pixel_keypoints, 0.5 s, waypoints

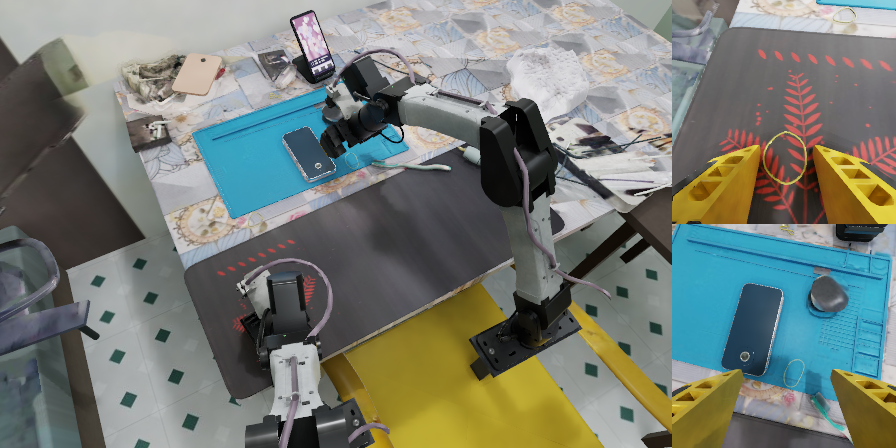R 21 -200 988, -37 8 93, 76 -55 35, 87. L -136 169 846, -40 -5 92, 80 -50 32, 51. Camera 826, 1 -52 -85

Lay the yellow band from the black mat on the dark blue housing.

R574348503529400490550356497 L449655502444620500419644506
